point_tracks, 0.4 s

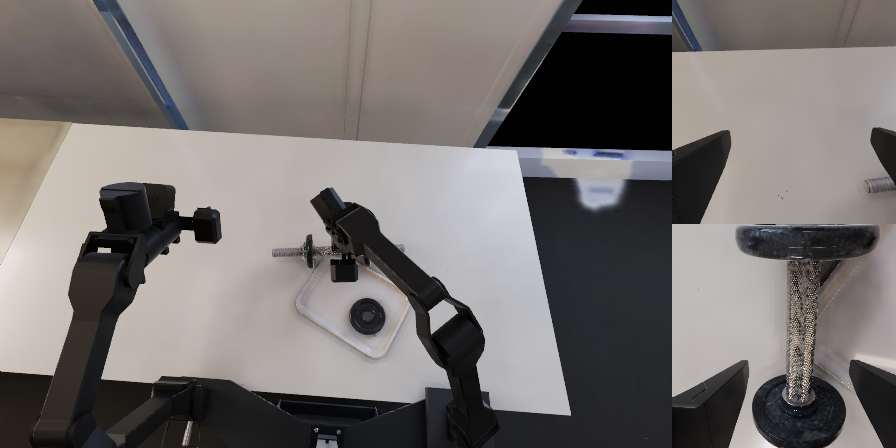R 8 56 870, -10 19 98, 4 98 -19, 63. L -303 -29 691, 5 -41 91, 100 7 -2, 86. Camera 914, 1 -43 -90
0: (345.1, 238.8, 0.753)
1: (338.7, 229.9, 0.878)
2: (339.9, 262.3, 0.862)
10: (154.4, 235.8, 0.581)
11: (211.8, 211.5, 0.690)
12: (160.0, 207.7, 0.691)

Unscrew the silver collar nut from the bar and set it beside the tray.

0: (345.4, 240.7, 0.774)
1: (338.4, 232.5, 0.899)
2: (339.3, 262.8, 0.883)
10: (154.4, 235.9, 0.581)
11: (211.9, 211.5, 0.690)
12: (159.9, 207.7, 0.691)
